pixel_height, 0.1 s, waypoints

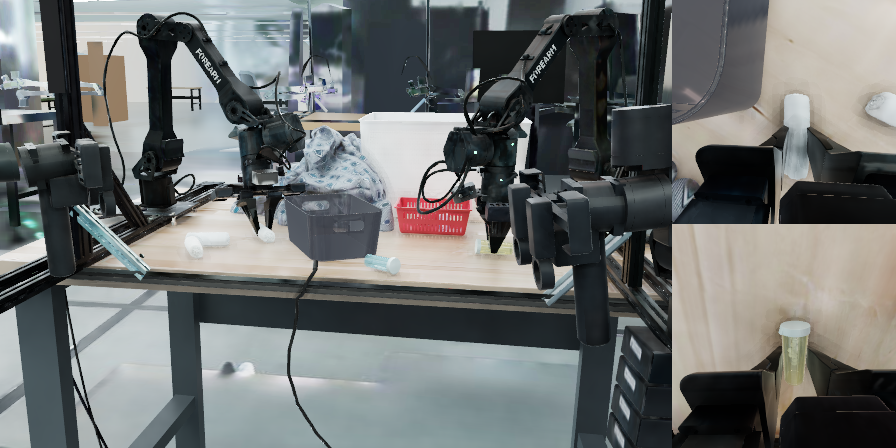R 282 296 1130, -1 100 0, 8 0 100, 23. L -142 298 1246, 13 94 -32, -93 0 -37, 16. Camera 316, 0 22 97, 100 0 0

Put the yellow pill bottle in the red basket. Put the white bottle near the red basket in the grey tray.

R494245019500500500477 L262229018501499501484
